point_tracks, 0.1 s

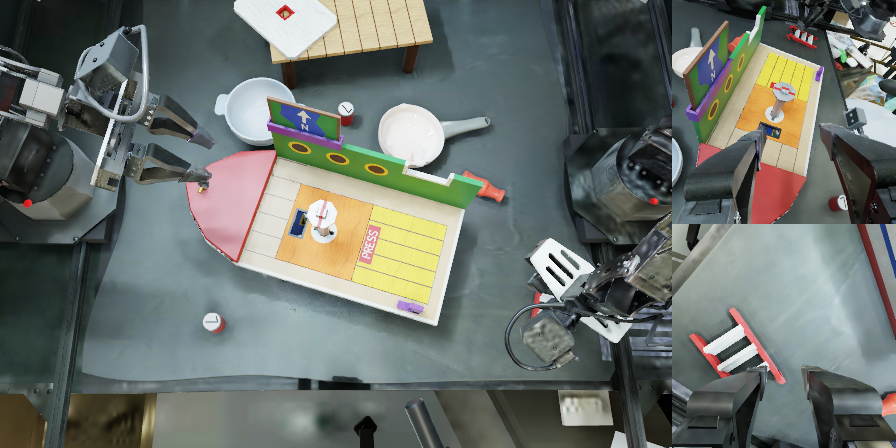R 304 103 756, -14 22 97, -69 -72 7, 27. L -158 -80 615, 88 27 39, 0 82 -57, 41. Camera 825, 1 -30 -95
0: (593.2, 285.2, 0.640)
1: (554.1, 305.8, 0.754)
2: (531.2, 282.2, 0.758)
10: (97.5, 123.0, 0.569)
11: (200.0, 177.3, 0.598)
12: (207.6, 138.8, 0.632)

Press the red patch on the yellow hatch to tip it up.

0: (587.3, 294.4, 0.631)
1: (540.4, 306.1, 0.748)
2: (519.2, 283.5, 0.745)
10: (96.6, 129.4, 0.534)
11: (199.0, 196.7, 0.571)
12: (210.1, 153.8, 0.605)
